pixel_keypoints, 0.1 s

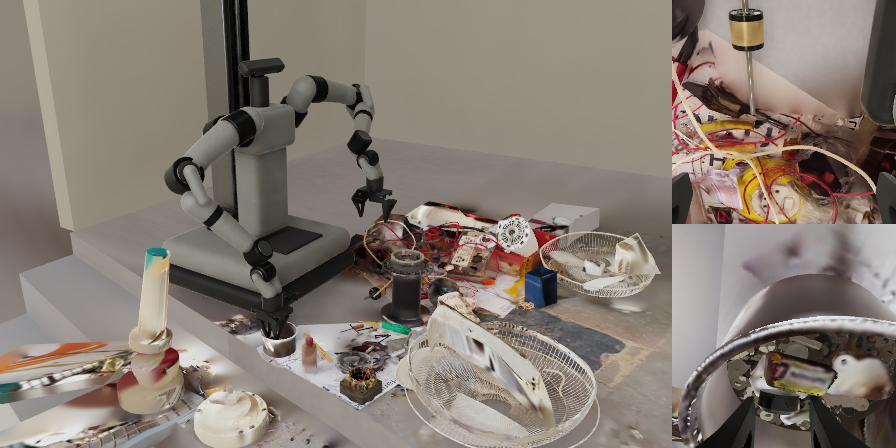R -180 317 1732, -2 94 35, 87 19 -46, 26. L 123 -25 2006, -2 94 35, -84 -20 51, 89. Camera 938, 0 -94 -34

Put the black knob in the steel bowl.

R439610500432663501447669499 L538436499524484498550493500
